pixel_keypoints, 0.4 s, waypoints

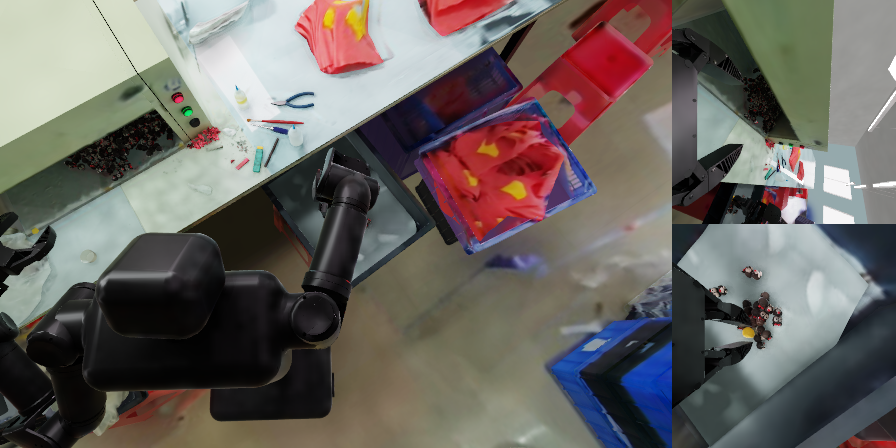R -6 -27 1429, 0 24 97, -100 -9 2, 28. L -720 -18 950, 32 -81 50, 94 33 -6, 94. Camera 1117, 0 -24 -97

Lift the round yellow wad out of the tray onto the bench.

R498476504503490504493489504
